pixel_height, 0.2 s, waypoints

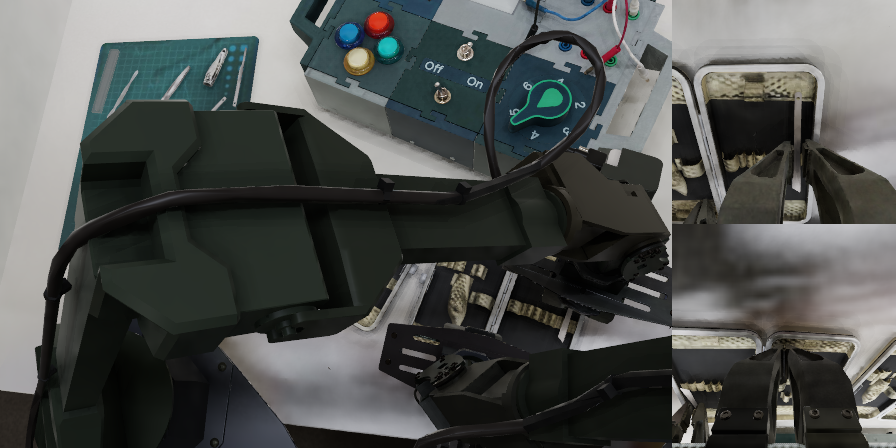R 5 696 79, 0 96 29, -96 -8 26, 0. L 111 684 119, -4 100 -9, 92 0 -40, 4. Camera 712, -18 94 29, 98 18 0

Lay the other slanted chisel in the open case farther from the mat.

R470347014500500499500 L574302028500500500496
